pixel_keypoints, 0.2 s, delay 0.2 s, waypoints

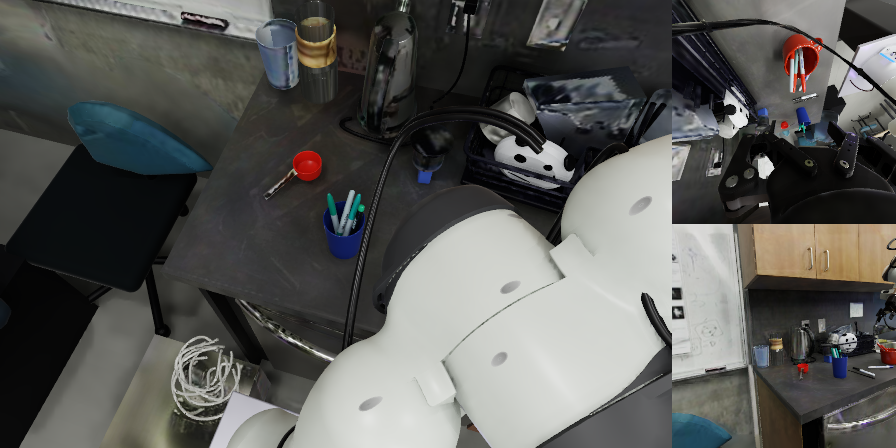R 390 -9 674, -59 21 78, -53 63 -57, 88. Camera 836, -2 -50 -86

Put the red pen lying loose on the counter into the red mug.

R870457505786457504771529503
